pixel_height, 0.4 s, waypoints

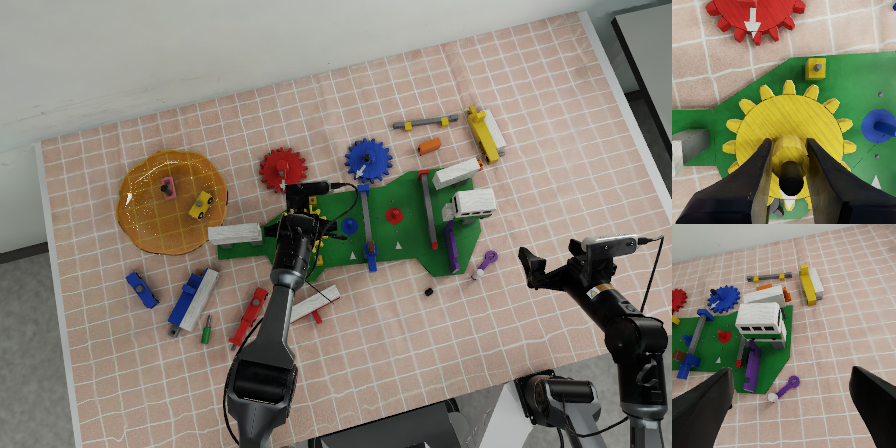R 375 922 197, -22 69 69, 97 14 18, 90. L -71 1105 286, -3 97 26, 100 0 9, 24. Camera 1180, 0 97 26, 100 0 0

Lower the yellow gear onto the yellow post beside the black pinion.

R549251257 L301228068500500500476
